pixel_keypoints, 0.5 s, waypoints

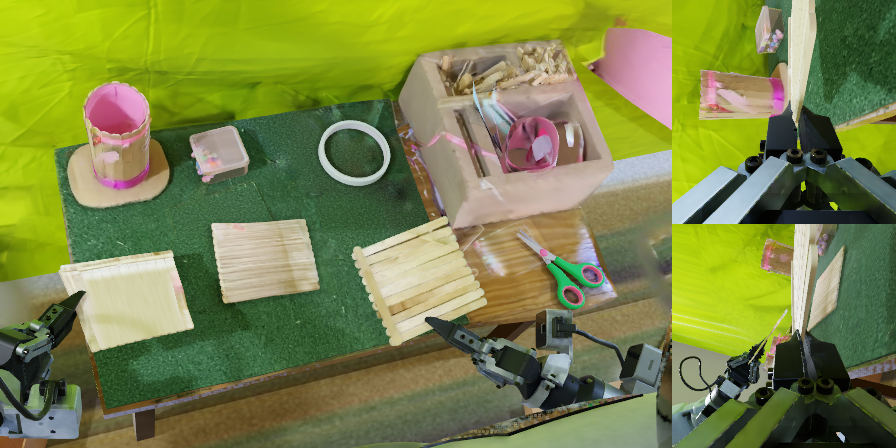R 104 106 899, -88 -48 7, -5 23 97, 2. L -258 75 826, 33 -57 75, -15 75 64, 4. Camera 867, 19 -45 -87

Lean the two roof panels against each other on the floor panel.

R687616475577580472576572467 L198647447281591469279563481
